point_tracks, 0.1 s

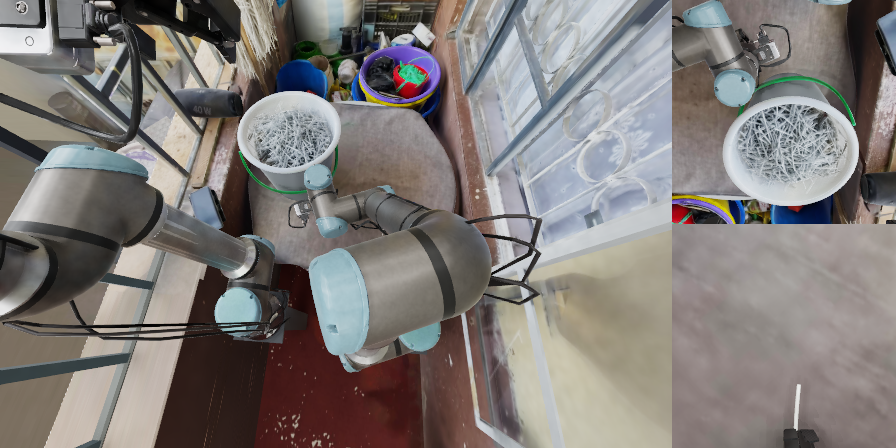R -42 -10 971, 2 37 93, -33 -87 36, 3. L -163 -196 292, 4 -10 99, -100 -5 3, 88. Camera 907, -3 -38 -93
0: (322.6, 207.6, 0.860)
1: (325.8, 224.0, 0.967)
2: (323.9, 218.8, 0.975)
10: (88.2, -47.2, 0.173)
11: (147.4, 51.2, 0.294)
12: (239.7, 54.3, 0.291)

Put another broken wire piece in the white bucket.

0: (322.4, 206.8, 0.854)
1: (325.6, 223.1, 0.961)
2: (323.9, 218.5, 0.968)
